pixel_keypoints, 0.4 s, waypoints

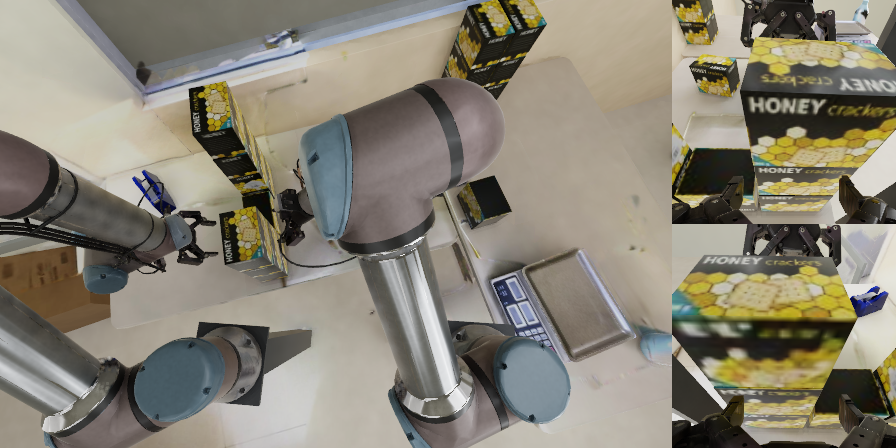R -168 6 929, -60 36 71, -21 -93 29, 88. L -345 44 925, 71 11 70, 19 92 -34, 88. Camera 1175, -4 -29 -96

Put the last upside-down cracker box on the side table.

R463454648445499636439454629 L356487664395514631394473638
